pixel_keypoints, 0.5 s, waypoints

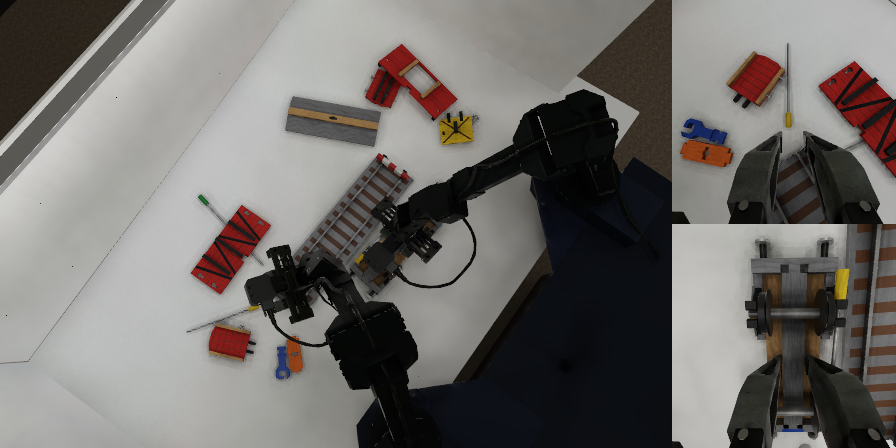R 129 43 1278, -12 33 94, -73 -67 15, 24. L -139 149 1227, -59 37 72, -35 -92 19, 23. Camera 1280, 0 -21 -98

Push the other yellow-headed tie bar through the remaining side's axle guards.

R574502500565535501558526499 L453595528419605527426639525
